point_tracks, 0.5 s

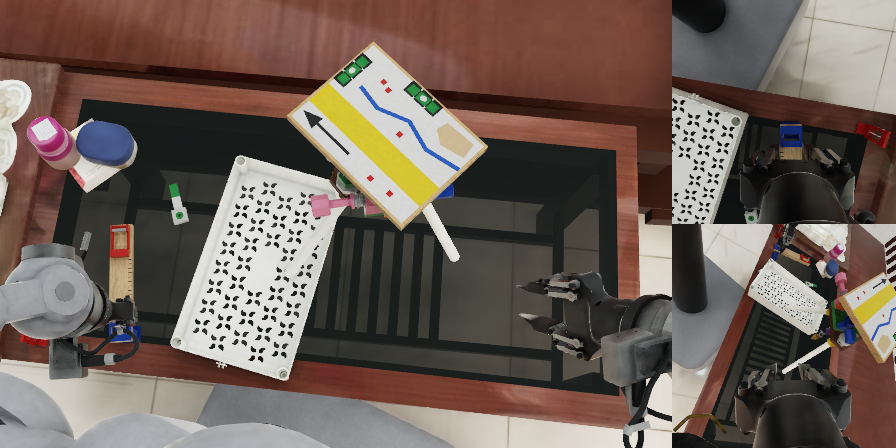R 225 92 888, -44 -6 90, -16 -98 -14, 34. L -329 146 1139, -1 22 98, -100 7 -2, 34. Camera 1193, 0 -29 -96
0: (601.8, 319.2, 0.780)
1: (528.2, 323.3, 0.892)
2: (522.7, 279.8, 0.884)
10: (95.9, 311.7, 1.022)
11: (102.2, 321.0, 1.138)
12: (137.8, 318.5, 1.139)

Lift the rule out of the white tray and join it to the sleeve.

0: (601.8, 319.1, 0.780)
1: (528.3, 323.4, 0.892)
2: (522.7, 279.7, 0.884)
10: (98.7, 312.9, 1.035)
11: (115.7, 321.0, 1.152)
12: (128.8, 320.1, 1.152)
